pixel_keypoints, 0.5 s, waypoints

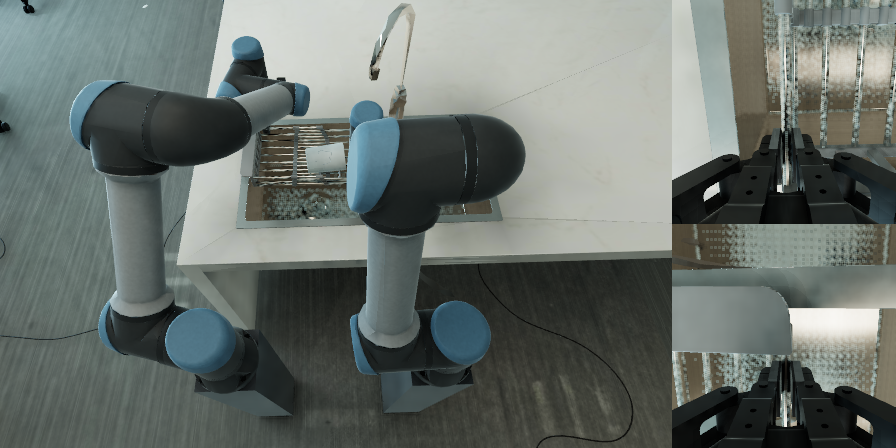R 74 -139 1180, 1 37 93, 2 93 -37, 7. L -218 -301 1263, 2 47 88, 1 88 -48, 7. Camera 989, -2 -49 -87

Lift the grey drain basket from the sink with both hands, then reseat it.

R527405515525432512525440515 L426324517431368517432363514
